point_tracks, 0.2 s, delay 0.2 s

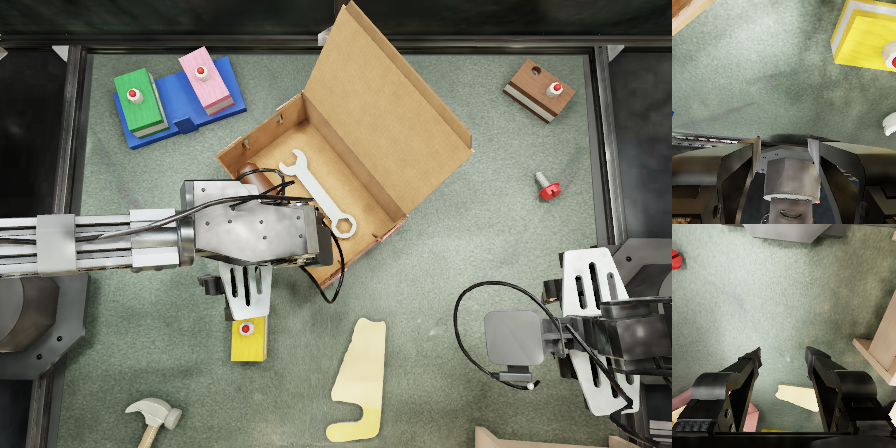R 251 115 533, -1 17 99, 9 98 -17, 43. L -169 46 593, -58 19 80, 13 98 -14, 36. Camera 712, 0 -18 -98
0: (617.1, 329.2, 0.415)
1: (549.6, 296.1, 0.539)
2: (559.0, 351.6, 0.528)
10: (242.6, 245.5, 0.497)
11: (205.6, 281.6, 0.589)
12: (201.6, 238.3, 0.596)

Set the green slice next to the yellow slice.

0: (617.5, 329.2, 0.415)
1: (549.8, 296.5, 0.538)
2: (559.2, 351.3, 0.528)
10: (189.1, 190.9, 0.466)
11: (181.6, 237.8, 0.570)
12: (174.6, 194.1, 0.577)
